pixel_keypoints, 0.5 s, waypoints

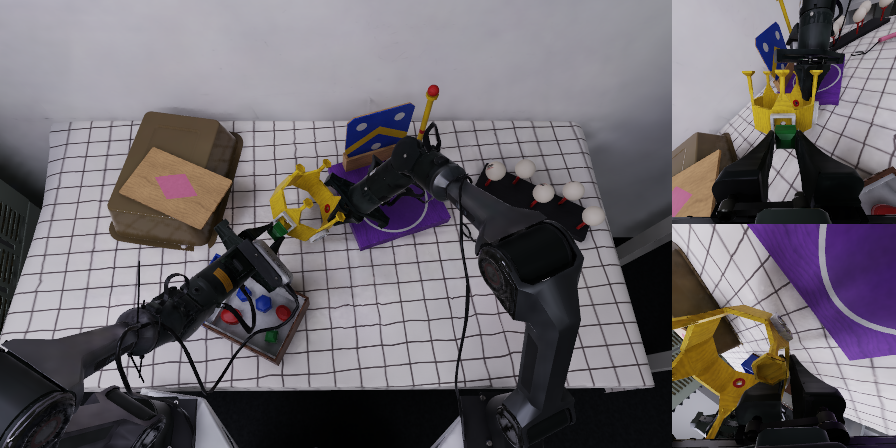R 1 -14 849, -58 42 70, 77 57 30, 5. L -113 20 774, 50 -49 71, 63 77 9, 25. Camera 850, 1 -41 -91

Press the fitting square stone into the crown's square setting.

R540446500497485501504494499 L392572500444524499433504500
